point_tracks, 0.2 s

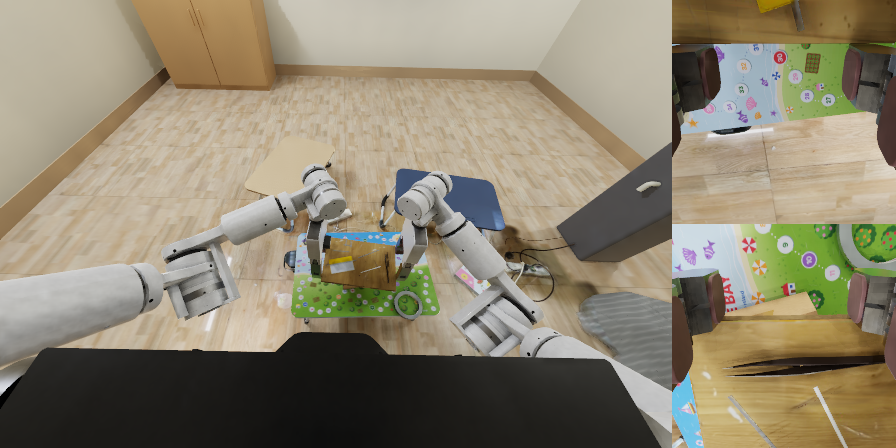R 256 163 922, 1 59 81, -16 80 -58, 101. L -66 153 914, -3 60 80, -15 79 -60, 101. Base. Camera 962, 2 -59 -80
0: (406.6, 249.6, 0.825)
1: (399.5, 251.5, 0.957)
2: (399.5, 278.5, 0.887)
10: (318.5, 246.6, 0.818)
11: (316.5, 276.3, 0.878)
12: (322.3, 249.2, 0.950)
base: (0.000, 0.000, 0.000)

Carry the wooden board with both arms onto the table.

0: (405.1, 252.0, 0.819)
1: (398.6, 253.8, 0.951)
2: (397.1, 280.9, 0.881)
10: (316.5, 245.3, 0.821)
11: (313.9, 274.9, 0.881)
12: (321.2, 248.3, 0.953)
